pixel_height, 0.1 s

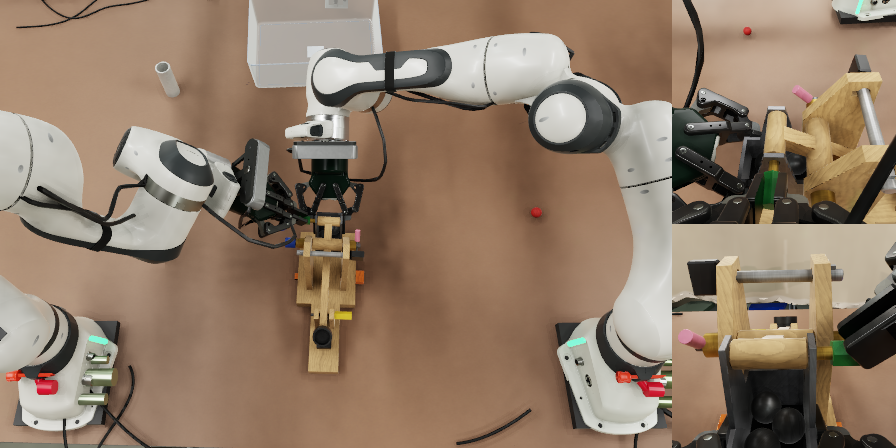R -25 1034 468, -1 45 -89, -100 0 1, 54. L -79 964 462, 73 69 -3, -4 -1 -100, 13. Camera 1154, -1 91 42, 100 1 0

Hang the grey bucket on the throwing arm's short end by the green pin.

R329230121497502498460 L303217191499499500487
